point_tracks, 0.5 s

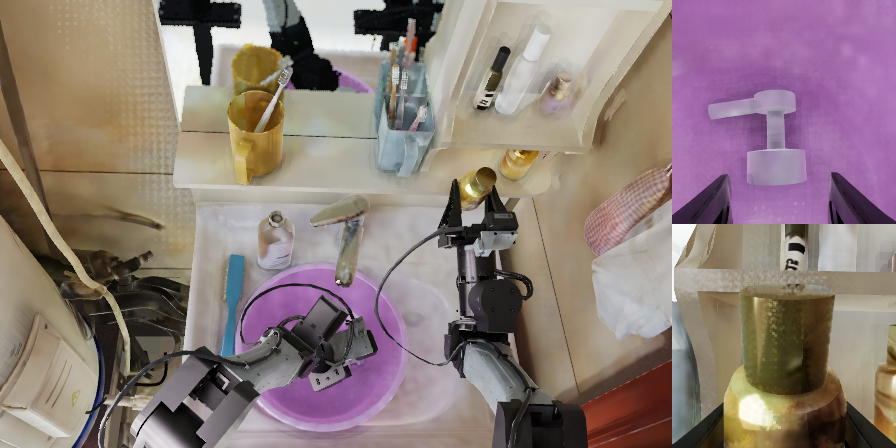R 208 -54 901, -3 -99 12, 100 -2 7, 51. L 5 262 1121, 38 31 87, 35 82 -44, 48. Camera 1058, 9 -50 -86
0: (476.8, 267.4, 0.887)
1: (449.6, 188.8, 0.898)
2: (495.4, 188.2, 0.903)
10: (312.4, 355.2, 1.016)
11: (345.1, 379.2, 1.106)
12: (332.3, 345.9, 1.136)

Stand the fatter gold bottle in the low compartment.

0: (473.8, 249.4, 0.894)
1: (450.8, 173.2, 0.919)
2: (488.3, 173.8, 0.922)
10: (318.5, 355.7, 1.038)
11: (350.1, 378.5, 1.129)
12: (336.9, 345.5, 1.159)
